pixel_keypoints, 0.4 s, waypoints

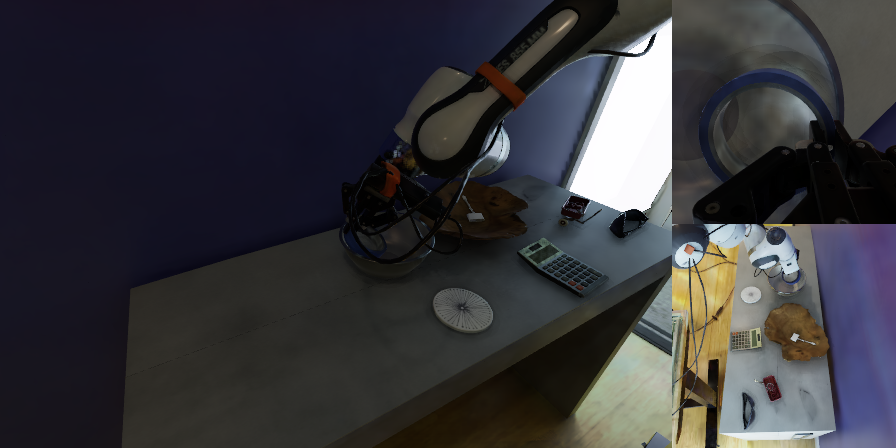R 31 10 683, -48 72 50, -87 -44 -21, 11. Camera 458, -1 -85 -53

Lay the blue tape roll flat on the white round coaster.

R557381419527462425518455428
